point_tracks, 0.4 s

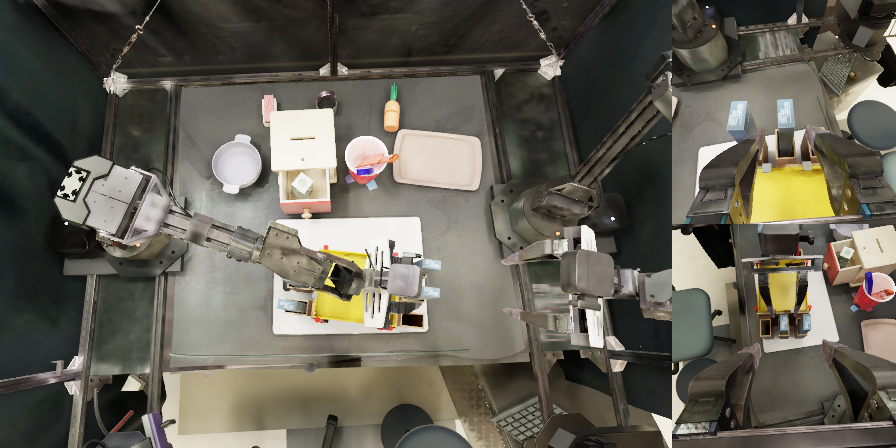R 257 91 563, -70 11 70, 9 -96 25, 64. L 151 122 716, 82 23 53, -10 96 -26, 42. Camera 925, 0 -25 -97
0: (609.3, 286.5, 0.479)
1: (511.5, 315.7, 0.553)
2: (510.4, 257.9, 0.574)
10: (366.8, 279.9, 0.652)
11: (416.1, 306.4, 0.708)
12: (417.5, 273.2, 0.724)

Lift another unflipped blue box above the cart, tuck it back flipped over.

0: (609.3, 286.5, 0.479)
1: (511.4, 316.1, 0.552)
2: (510.4, 257.5, 0.574)
10: (377.0, 283.2, 0.671)
11: (423.8, 303.2, 0.730)
12: (424.7, 281.5, 0.741)
